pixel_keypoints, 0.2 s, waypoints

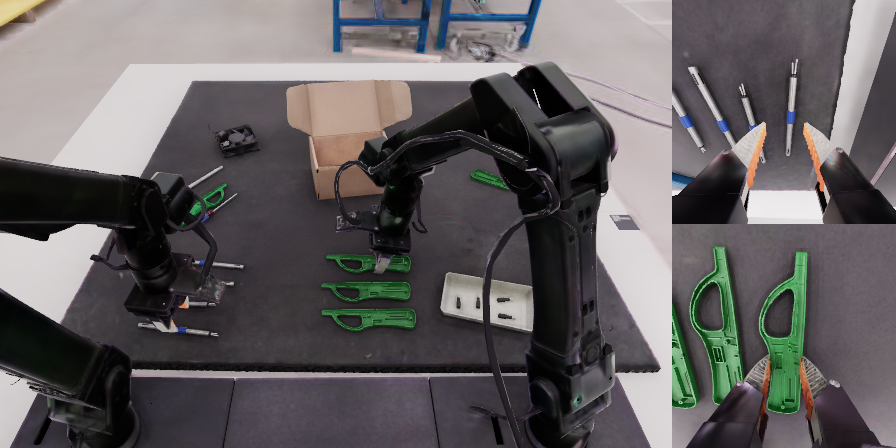R 81 66 811, -16 72 67, 2 -68 73, 31. L -255 141 693, 0 70 71, -13 71 -69, 41. Camera 623, -1 -73 -69

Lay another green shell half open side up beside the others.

R559482500544558514542547486 L319573507333668502347624500
